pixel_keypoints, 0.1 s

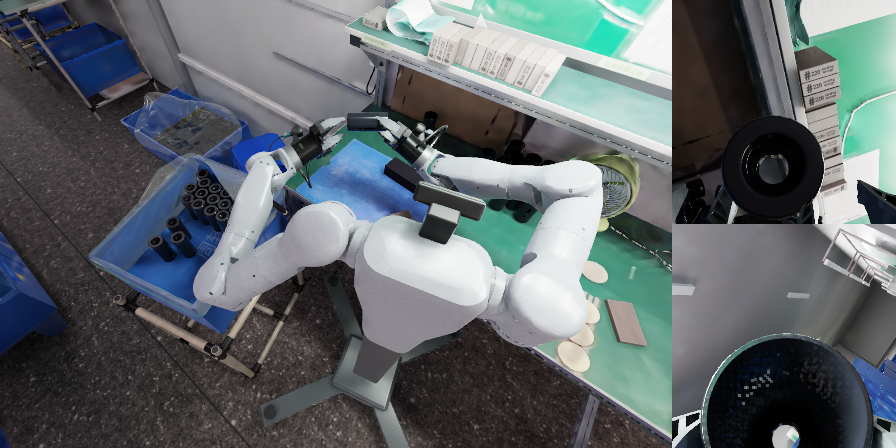R 119 -292 881, -80 -60 -2, -2 -1 100, 52. L 19 -269 872, 83 -54 16, 1 -27 -96, 75. Camera 860, 0 -56 -83

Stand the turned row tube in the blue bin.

R574387500543343510540353490 L480383505517336499515369508
